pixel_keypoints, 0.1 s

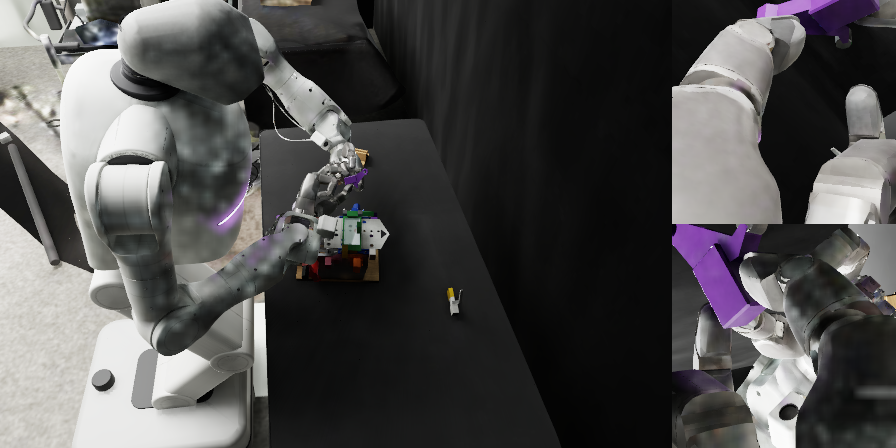R 30 -107 1228, 89 -32 33, 29 94 16, 15, tips -42 -83 194, -41 -106 195, -24 -78 97, -5 -82 91, 16 -87 80. L 43 -126 1274, -5 32 -94, 14 94 32, 34, tips -47 73 197, -45 115 197, -25 77 99, -5 79 94, 14 83 85. Camera 1058, 0 -69 -73

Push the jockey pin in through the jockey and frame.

R469458499512427499514439497l500500500 L514408502515445507512411502
